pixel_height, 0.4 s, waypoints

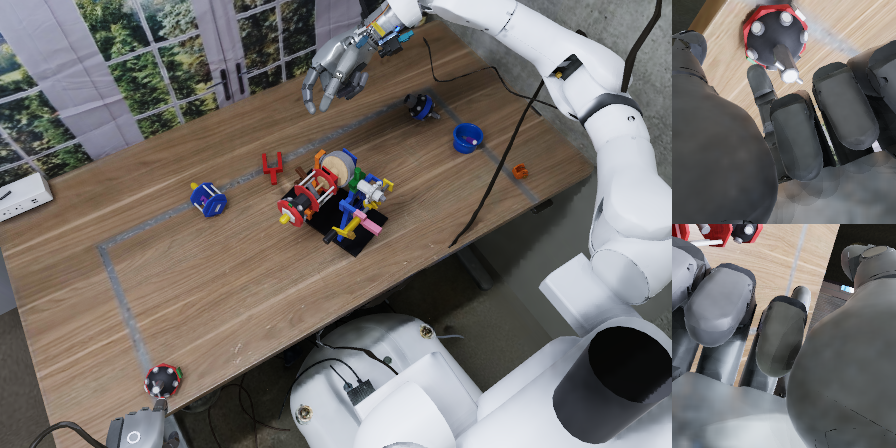R -30 681 637, -21 45 -86, 48 -72 -50, 31, tips -59 -134 236, -57 -173 236, -24 -130 145, -1 -129 144, 15 -131 138. L -324 1011 132, -11 97 24, -46 -26 85, 35, tips -57 146 222, -57 190 222, -26 152 124, -7 162 127, 13 158 114. Camera 1093, 0 87 50, 100 0 0

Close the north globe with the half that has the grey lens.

R319108412500500500502t500500500i500500500r500500500l500500500 L164391076524507509502t500501500i500500500
